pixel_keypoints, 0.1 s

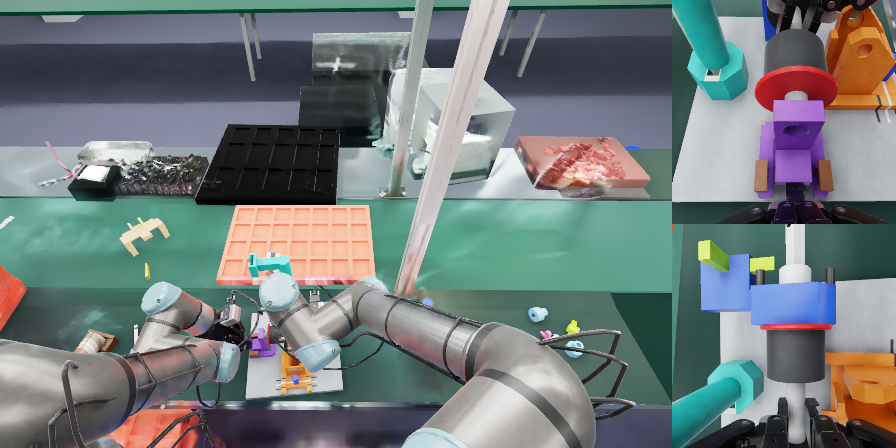R -117 288 954, -2 52 85, 9 85 -52, 16. L -243 335 991, 47 57 67, 9 73 -68, 1. Camera 974, 0 -68 -73

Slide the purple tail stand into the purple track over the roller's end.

R452641500456656496456666504 L385657500414684502415677497
